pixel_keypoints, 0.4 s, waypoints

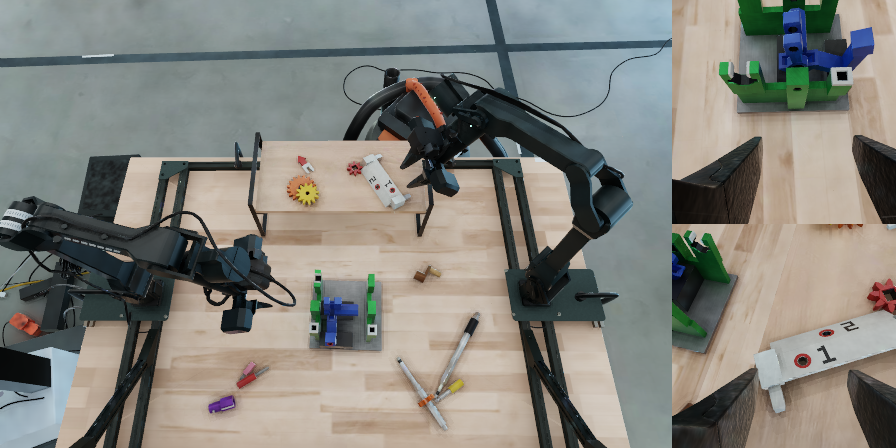R 160 -107 953, -62 49 61, -21 -85 48, 48. L -138 139 880, 59 36 72, -5 91 -42, 49. Camera 1042, -2 -43 -90

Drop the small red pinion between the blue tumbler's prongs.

R563342586536412575523383564 L387577499431629498434576501
